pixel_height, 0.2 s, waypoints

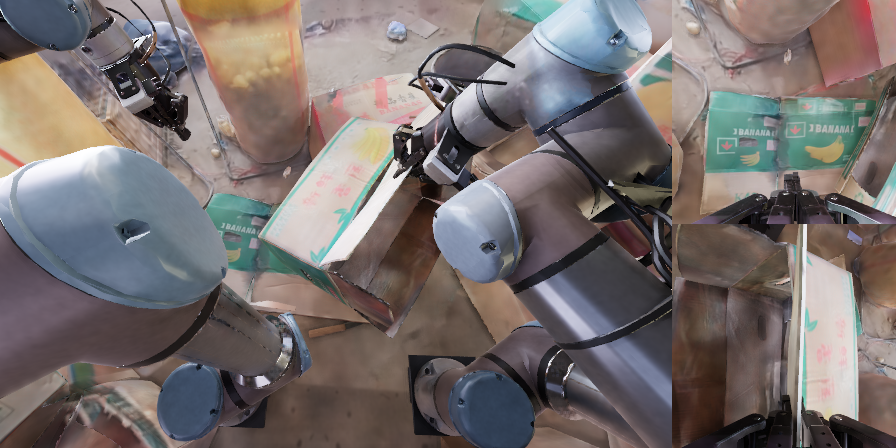R 117 424 302, -33 92 20, -77 -39 50, 5. L -351 471 448, 22 97 -13, 97 -23 -6, 0. Camera 945, -1 91 42, 100 1 0

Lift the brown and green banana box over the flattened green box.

R404172524501483501495 L184134474500500500499
